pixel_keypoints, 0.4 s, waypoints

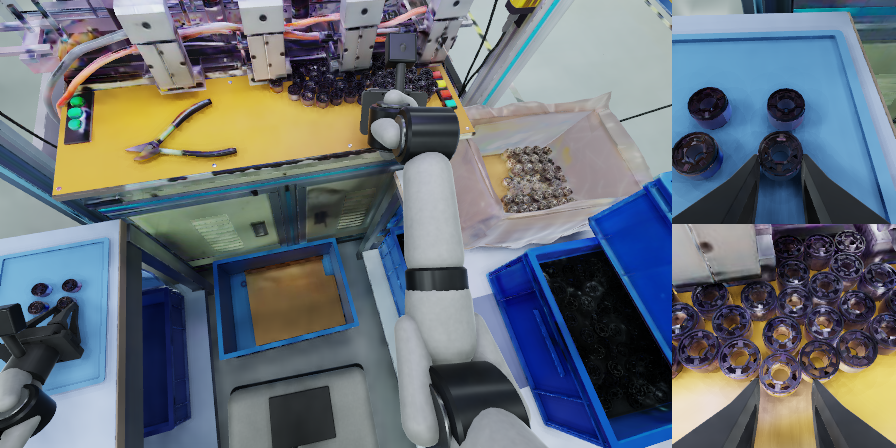R 83 -217 565, -9 -48 87, 100 -2 9, 32. L -506 161 576, -21 -57 79, 98 -14 15, 25. Camera 652, 9 -39 -92

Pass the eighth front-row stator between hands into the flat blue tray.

R561341500531323500556323500 L195718502244625501221630504
